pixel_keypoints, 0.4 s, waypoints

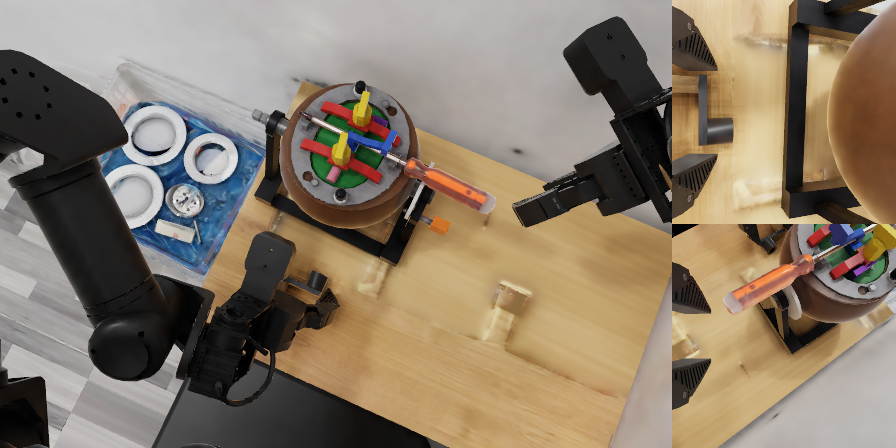R 232 -25 670, -25 18 95, 84 -46 30, 43. L -52 90 864, 22 -16 96, 91 40 -14, 78. Camera 884, 0 -23 -97

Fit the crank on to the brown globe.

R774427500679488499723449501 L438627508495613507434570507
